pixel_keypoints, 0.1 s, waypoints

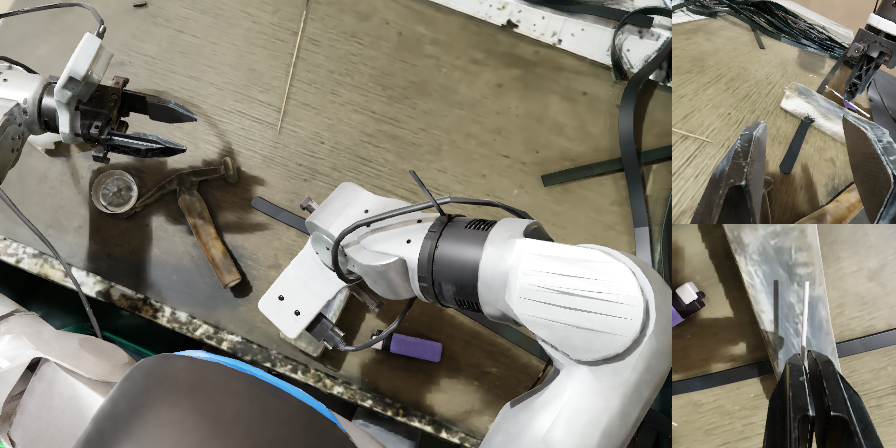R 1 48 605, -6 27 96, -74 -66 14, 2. L -159 -94 581, 98 17 9, -10 83 -54, 39. Camera 675, 0 -21 -98

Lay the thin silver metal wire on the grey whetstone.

R511532506508581504497566504 L229330503339399500354331504
